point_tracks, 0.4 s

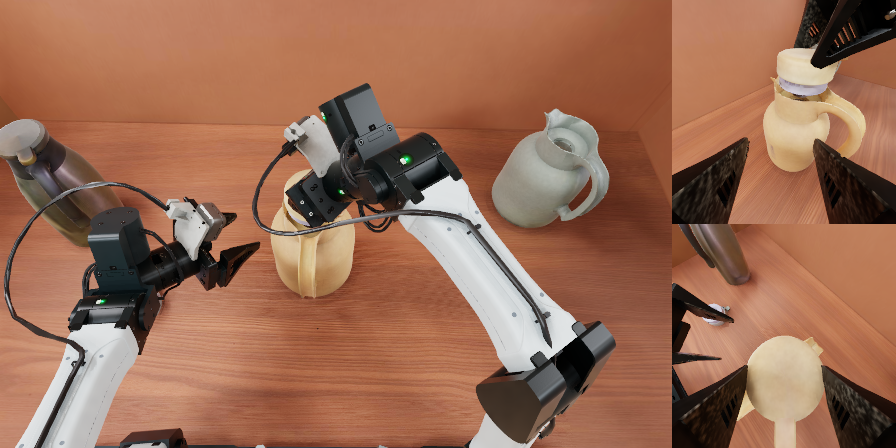R -37 -55 661, -49 3 87, 66 -64 39, 77. L -151 15 685, 73 -37 58, 64 67 -37, 64. Camera 840, 2 -50 -87
0: (353.2, 179.3, 0.557)
1: (289.9, 208.4, 0.642)
2: (333.1, 169.6, 0.680)
10: (169.1, 265.0, 0.615)
11: (256.0, 251.6, 0.669)
12: (226.6, 215.5, 0.700)

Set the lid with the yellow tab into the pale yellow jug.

0: (351.4, 183.0, 0.570)
1: (294.8, 206.4, 0.660)
2: (327.0, 177.7, 0.689)
10: (169.1, 265.1, 0.615)
11: (256.0, 251.5, 0.669)
12: (226.6, 215.6, 0.700)
